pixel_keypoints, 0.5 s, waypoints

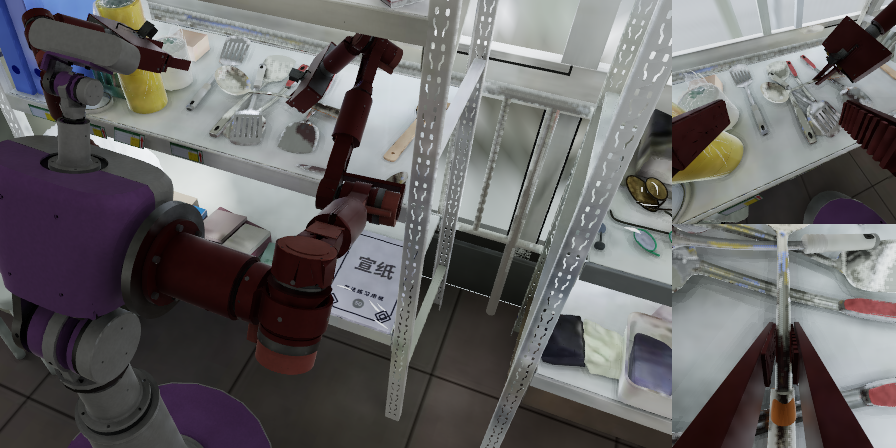R -107 -312 1487, -55 28 79, 35 -78 51, 11. L -360 -367 1289, 55 -4 83, 72 53 -45, 92. Base. Head 0 46. Camera 867, 0 -70 -71

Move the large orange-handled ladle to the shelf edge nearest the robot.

R483275495457314498460306494 L289231500351265500321234500 B500500500 E500500
